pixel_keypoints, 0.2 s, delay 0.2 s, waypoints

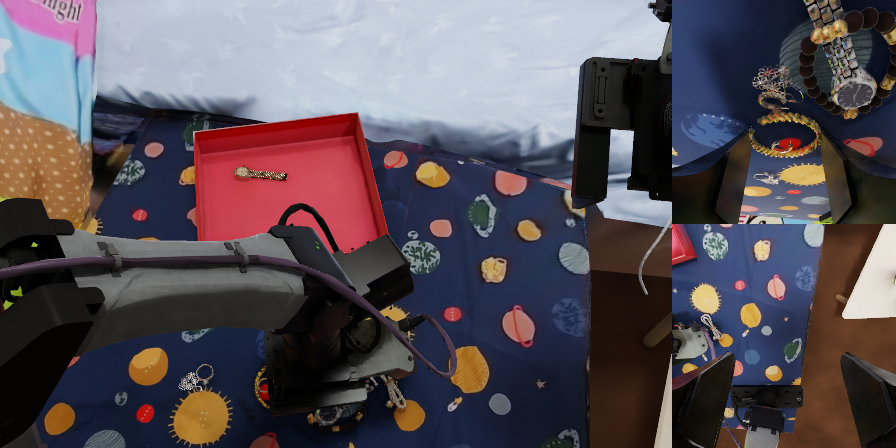R 244 -23 498, 6 8 100, 99 9 -7, 87. L -59 184 713, 0 56 83, 12 83 -55, 57. Camera 708, 0 -55 -83

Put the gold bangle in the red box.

R870423500 L438654458446743480444698449
